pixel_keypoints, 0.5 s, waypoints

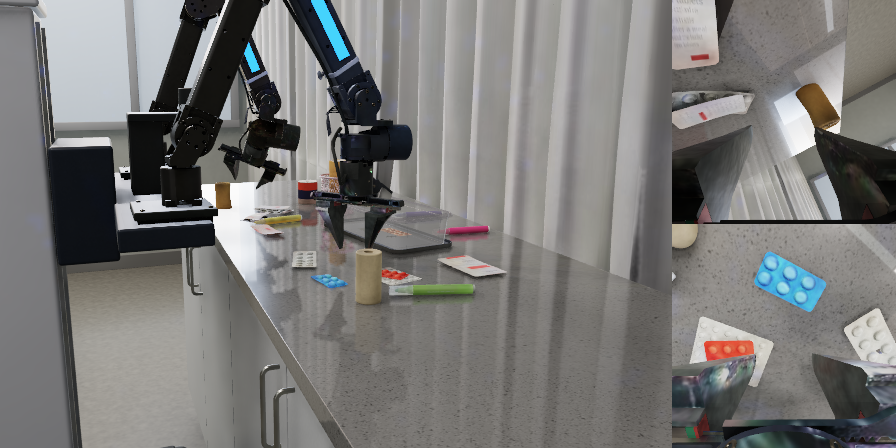R 31 35 1106, -2 98 20, -83 -12 54, 54. L -226 -109 1622, -30 59 75, -92 -38 -7, 55. Camera 311, 0 -98 -20

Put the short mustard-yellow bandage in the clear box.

R474429560497526573453525544 L403405529375424529406427546
